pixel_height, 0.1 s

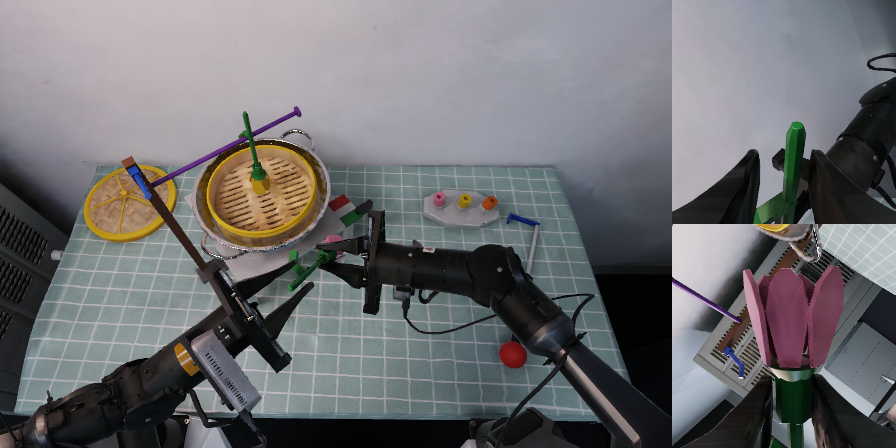R -15 523 246, -93 26 24, -4 61 -79, 18. L -48 433 174, 80 -29 52, 60 37 -71, 26. Camera 849, 0 87 50, 100 0 0

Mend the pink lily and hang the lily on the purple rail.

R328256326500500500482 L294281415500500501501
